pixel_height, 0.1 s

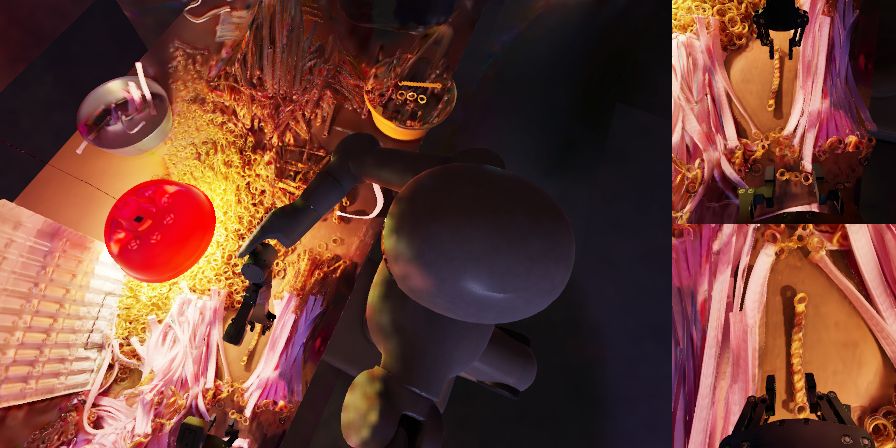R -216 963 40, -16 83 -54, -96 0 28, 27. L -253 830 -169, 11 82 56, 98 0 -20, 35. Camera 1014, 0 94 34, 100 0 0

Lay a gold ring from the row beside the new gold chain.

R262319076501505500508 L221425183
